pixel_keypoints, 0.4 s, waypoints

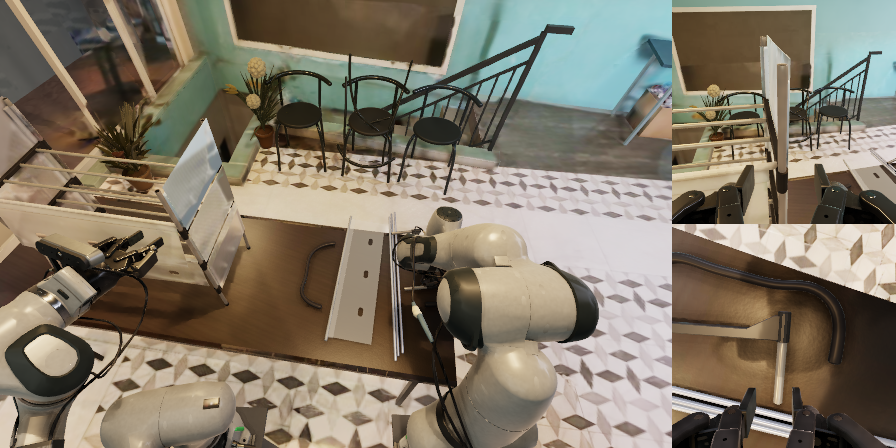R 310 185 1154, 1 61 79, 16 78 -60, 34. L -424 34 728, 34 -51 79, 94 27 -23, 55. Camera 1116, 0 -63 -78

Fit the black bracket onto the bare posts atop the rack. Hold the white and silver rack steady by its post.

R598553497588569497591585504 L270565515332523505304506508
